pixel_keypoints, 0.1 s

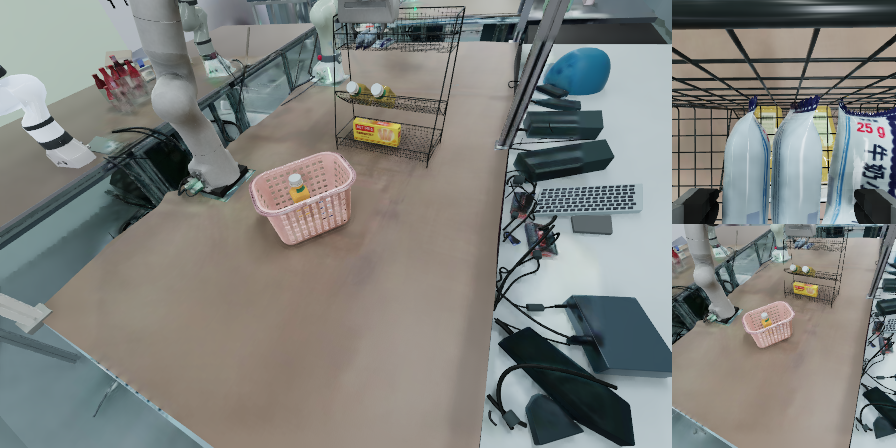R 105 -631 892, 11 65 75, 86 31 -40, 78. Camera 655, -12 -65 -75

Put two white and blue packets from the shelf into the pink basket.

R529152504518220504544221502
